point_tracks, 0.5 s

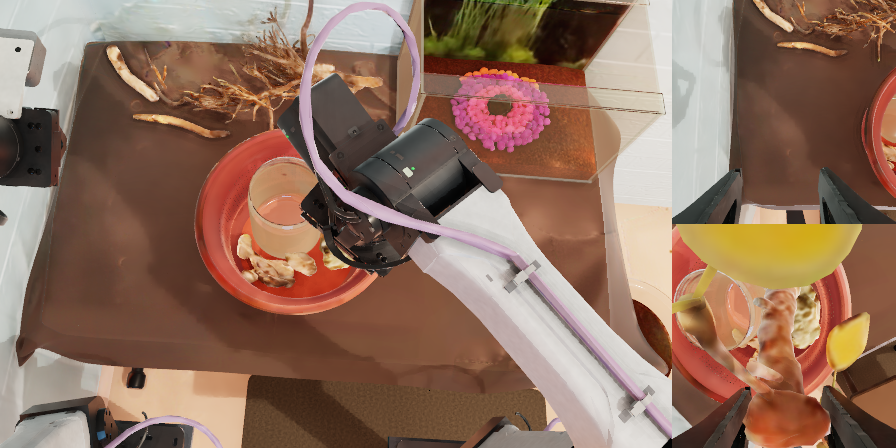R 14 1 663, -12 11 99, 76 65 2, 36. L -292 -80 616, -3 -16 99, 100 8 4, 39. Camera 870, 7 -36 -93
0: (369.5, 210.5, 0.545)
1: (329.4, 207.8, 0.663)
2: (370.2, 242.5, 0.664)
10: (-32.1, 146.7, 0.498)
11: (66.2, 144.4, 0.617)
12: (4.2, 139.5, 0.615)

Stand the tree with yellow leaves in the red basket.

0: (356.2, 233.1, 0.592)
1: (335.6, 236.7, 0.710)
2: (349.1, 248.3, 0.710)
10: (-31.8, 146.5, 0.498)
11: (66.4, 144.2, 0.617)
12: (4.1, 139.3, 0.615)
